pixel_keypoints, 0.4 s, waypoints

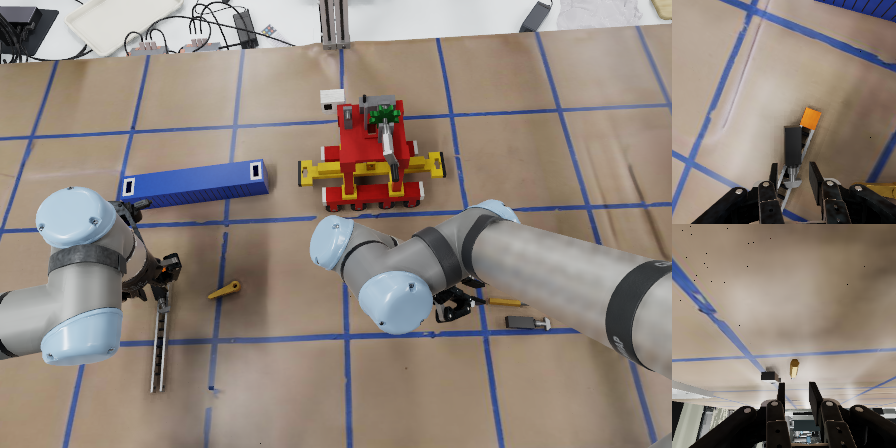R 244 120 750, 82 31 48, 11 -91 40, 27. L -329 118 777, -9 41 91, 90 -36 25, 36. Camera 797, -6 -41 -91

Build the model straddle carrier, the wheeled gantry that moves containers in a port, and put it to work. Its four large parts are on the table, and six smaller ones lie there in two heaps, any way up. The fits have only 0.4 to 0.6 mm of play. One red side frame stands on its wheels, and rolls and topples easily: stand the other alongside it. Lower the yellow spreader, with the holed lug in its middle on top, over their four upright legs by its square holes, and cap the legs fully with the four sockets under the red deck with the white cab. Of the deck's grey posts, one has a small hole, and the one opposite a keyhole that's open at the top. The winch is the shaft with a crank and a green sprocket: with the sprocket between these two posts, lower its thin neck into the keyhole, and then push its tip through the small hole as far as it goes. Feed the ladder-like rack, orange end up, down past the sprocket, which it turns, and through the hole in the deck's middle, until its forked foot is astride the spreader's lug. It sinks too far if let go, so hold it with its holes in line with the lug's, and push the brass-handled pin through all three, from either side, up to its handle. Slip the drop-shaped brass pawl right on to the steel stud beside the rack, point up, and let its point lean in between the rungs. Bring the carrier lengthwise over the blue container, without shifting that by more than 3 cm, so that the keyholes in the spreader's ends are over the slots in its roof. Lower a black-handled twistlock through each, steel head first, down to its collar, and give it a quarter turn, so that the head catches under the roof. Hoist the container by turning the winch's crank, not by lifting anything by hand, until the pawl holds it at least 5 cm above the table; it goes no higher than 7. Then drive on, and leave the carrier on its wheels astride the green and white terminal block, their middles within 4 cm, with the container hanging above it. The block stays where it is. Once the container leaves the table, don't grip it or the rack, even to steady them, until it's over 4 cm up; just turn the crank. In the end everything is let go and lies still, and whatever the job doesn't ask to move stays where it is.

R590577500640621501639585498 L302574541340595536307614534
